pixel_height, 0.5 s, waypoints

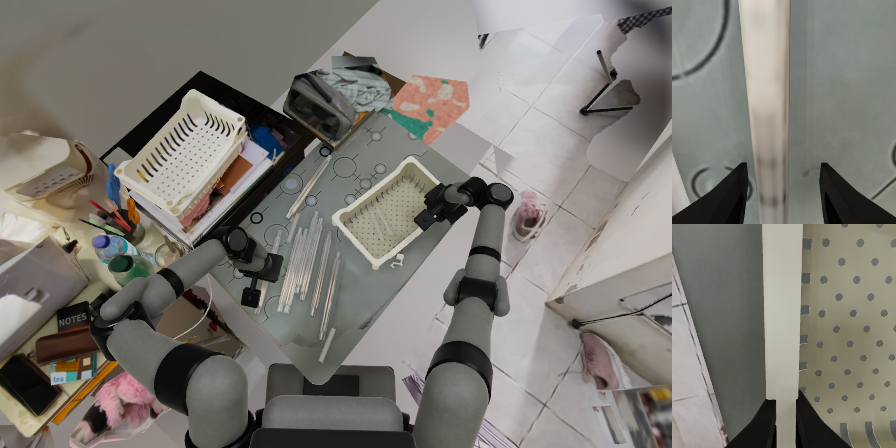R 285 1099 478, -17 98 -6, -65 -7 76, 9. L -171 1142 334, 1 100 4, -98 0 22, 39. Camera 1154, 1 92 39, 100 -2 0

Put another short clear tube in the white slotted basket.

R434218056500500500496 L267269014502499500501
